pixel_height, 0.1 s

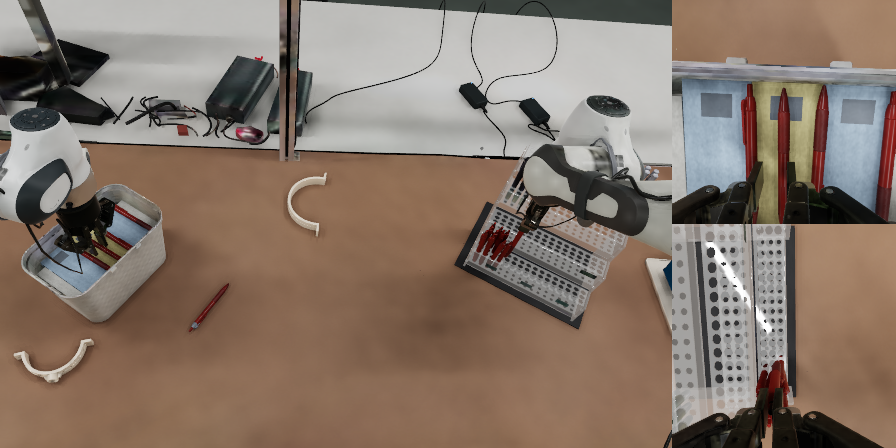R 494 887 637, 0 100 -1, -50 -1 -87, 9. L -415 952 577, -1 100 -2, 49 2 87, 23. Camera 1097, 7 82 57, 100 -9 0

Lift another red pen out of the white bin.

R522225200500500500491 L100245134502501500499
